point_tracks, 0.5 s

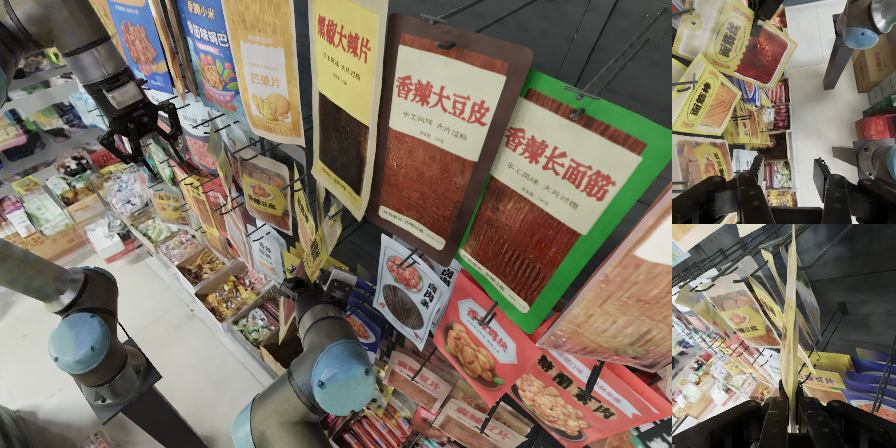R -54 112 747, -20 -25 95, 88 38 28, 7. L -320 -112 718, 26 73 63, -74 57 -35, 50. Camera 1816, 1 -68 -73
0: (317.7, 310.4, 0.634)
1: (301.9, 279.5, 0.743)
2: (314.4, 284.2, 0.751)
10: (125.2, 104.2, 0.643)
11: (147.4, 173.7, 0.706)
12: (181.0, 154.2, 0.731)

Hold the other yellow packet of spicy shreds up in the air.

0: (300.6, 331.8, 0.623)
1: (289.9, 296.9, 0.734)
2: (299.6, 300.0, 0.740)
10: (176.8, 124.2, 0.649)
11: (180.3, 184.2, 0.728)
12: (217.5, 177.1, 0.737)
